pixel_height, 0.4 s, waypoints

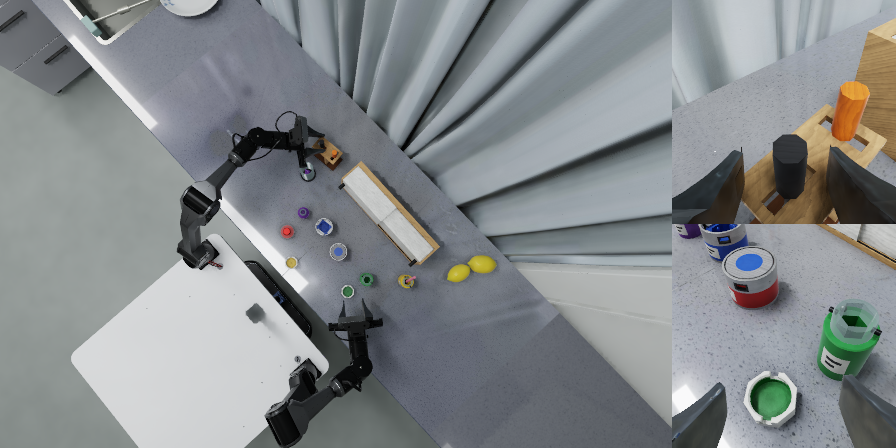R 56 1203 -143, -7 55 83, 100 -1 9, 56. L -52 1189 390, 89 44 8, 9 -1 -100, 46. Camera 1299, 0 100 10, 100 0 0

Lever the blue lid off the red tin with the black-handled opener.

R353304096500500500499 L321143114501501499499
